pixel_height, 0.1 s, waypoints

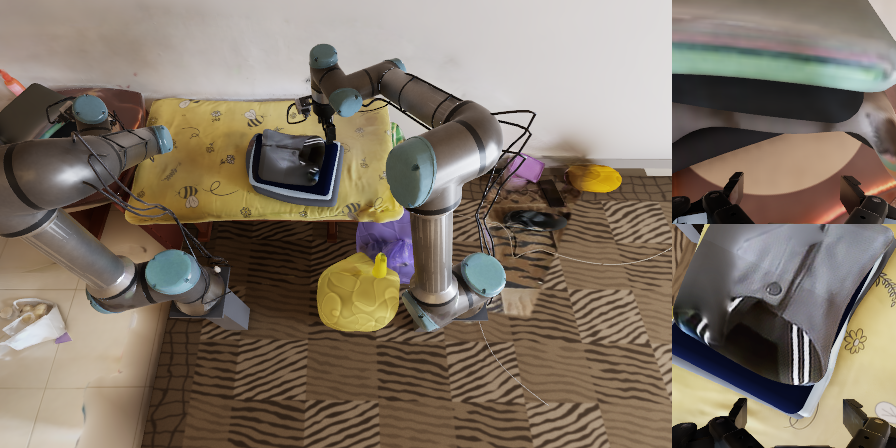R -35 964 793, -1 100 1, -30 -1 95, 88. L -788 956 749, -50 81 30, 49 -2 87, 87. Camera 1168, 0 91 42, 100 0 0

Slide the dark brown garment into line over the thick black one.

R325133203500500499499 L097139215500497500499
